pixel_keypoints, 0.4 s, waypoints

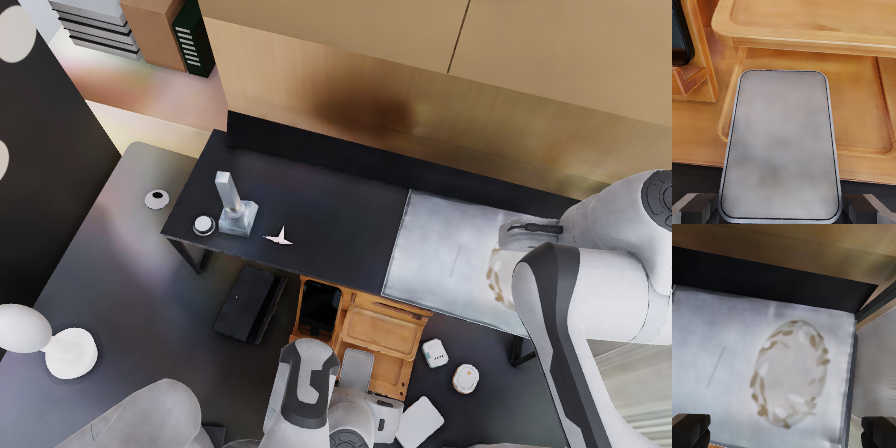R 334 37 763, 1 21 98, 100 9 -3, 78. L 33 346 1028, 7 3 100, 98 19 -7, 62. Camera 1133, 1 -43 -90

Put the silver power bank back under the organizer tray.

R757514500685532500753541500 L506750532528734527494718528
